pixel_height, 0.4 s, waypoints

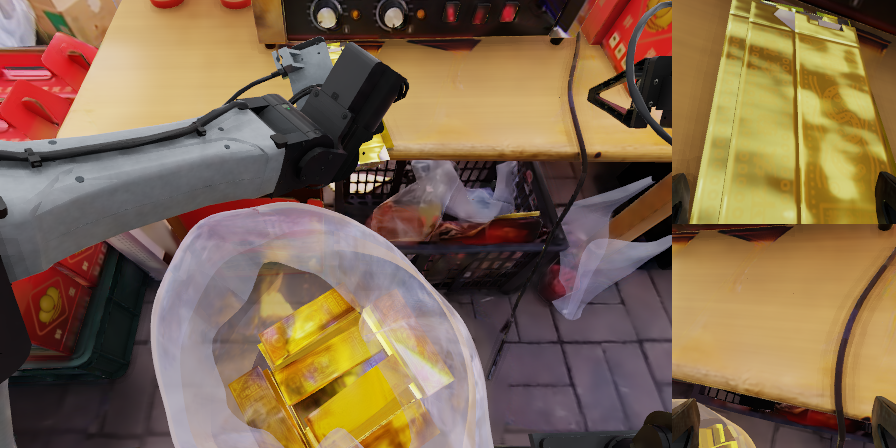R 347 319 357, -31 64 70, 95 20 23, 86. L -11 406 409, -5 53 84, 94 -26 22, 90. Camera 450, 1 87 49, 100 -1 0

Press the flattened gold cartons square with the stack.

R629093131500500500501 L333106043500501500501
